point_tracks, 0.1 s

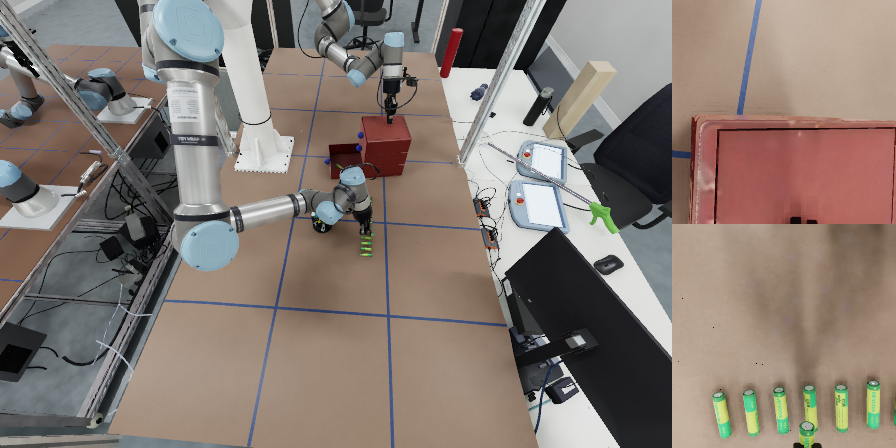R 128 31 1138, 26 60 76, 16 -80 57, 9. L 238 -456 1273, 4 87 49, 9 49 -87, 8. Camera 1009, 0 -58 -82
0: (362.6, 212.9, 1.047)
1: (368.0, 234.9, 1.130)
2: (368.7, 228.9, 1.147)
10: (391.3, 91.2, 1.214)
11: (390.6, 121.5, 1.261)
12: (389.0, 120.4, 1.286)

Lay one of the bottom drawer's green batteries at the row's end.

0: (361.1, 237.8, 1.005)
1: (367.4, 256.9, 1.092)
2: (367.5, 252.3, 1.103)
10: (391.3, 91.2, 1.214)
11: (390.5, 121.5, 1.261)
12: (389.0, 120.4, 1.285)
